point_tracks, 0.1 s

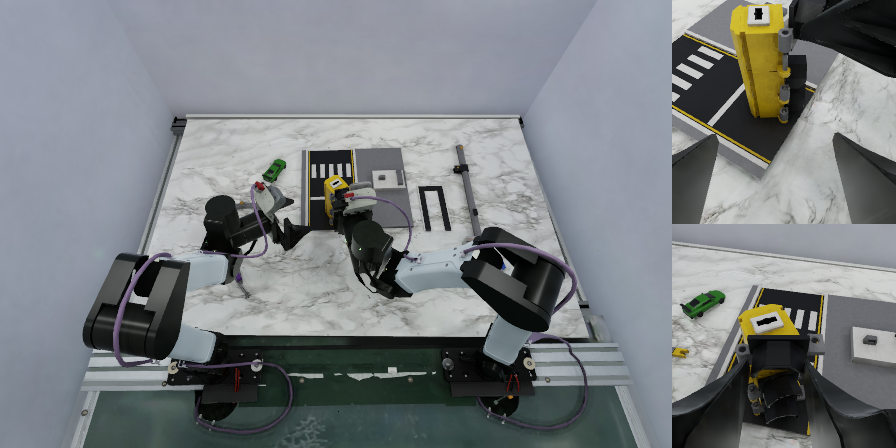R 22 -59 820, -21 -84 49, 98 -19 8, 38. L -87 -22 835, 83 -41 37, 54 72 -42, 85. Camera 840, 0 -49 -87
0: (357.7, 243.4, 0.761)
1: (333.5, 201.3, 0.818)
2: (357.4, 196.7, 0.823)
10: (253.4, 235.7, 0.790)
11: (310.8, 230.7, 0.813)
12: (288.9, 199.5, 0.857)

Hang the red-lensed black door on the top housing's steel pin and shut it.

0: (357.9, 243.7, 0.762)
1: (341.1, 200.2, 0.820)
2: (349.4, 198.5, 0.822)
10: (253.3, 235.7, 0.790)
11: (310.8, 230.8, 0.813)
12: (288.8, 199.3, 0.857)
